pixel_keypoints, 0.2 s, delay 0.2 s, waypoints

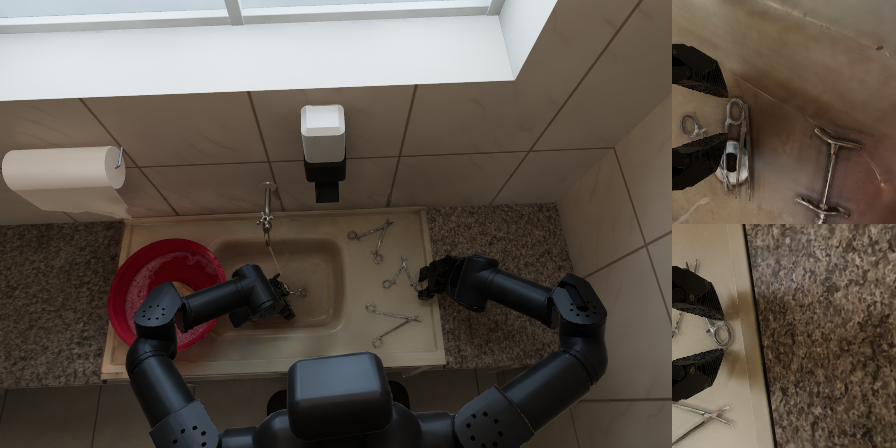R 257 192 1357, -26 33 91, -12 92 -37, 33. L -160 264 1422, 13 30 94, -53 -79 32, 42. Camera 1346, -1 -38 -92

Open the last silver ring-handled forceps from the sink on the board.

R602579493584578494582607492 L441615499445609501456637498
